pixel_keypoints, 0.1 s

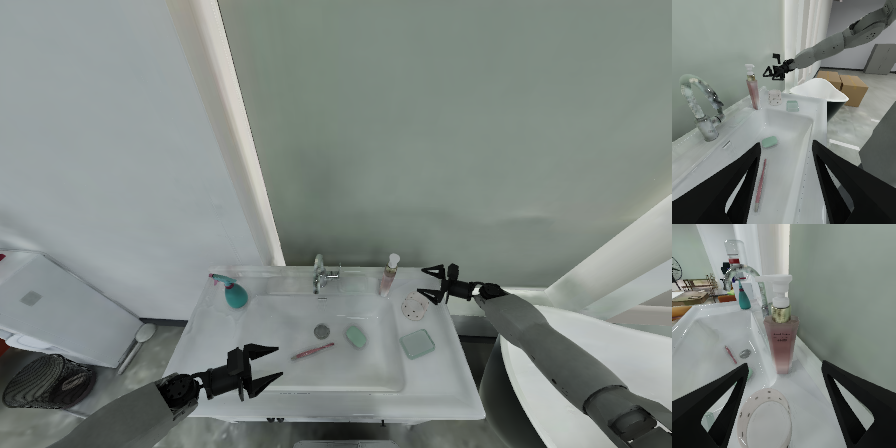R 318 207 824, -90 -15 42, 41 -65 64, 87. L -155 357 582, 92 -11 37, 34 66 -67, 59. Base. Camera 1039, 1 -71 -71

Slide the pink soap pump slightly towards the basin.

R621597500583604496588565504 L390730500443732496438680504 B500500500
